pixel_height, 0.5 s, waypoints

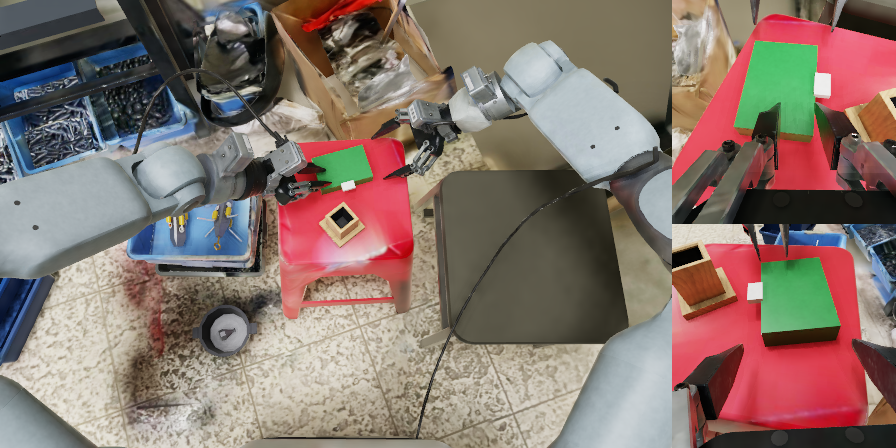R 70 837 402, -79 59 -19, -23 0 97, 84. L -33 823 357, 70 65 29, 39 -1 -92, 27. Camera 1285, -1 95 31, 100 1 0

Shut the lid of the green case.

R408126538501509500501 L283172524502500499558
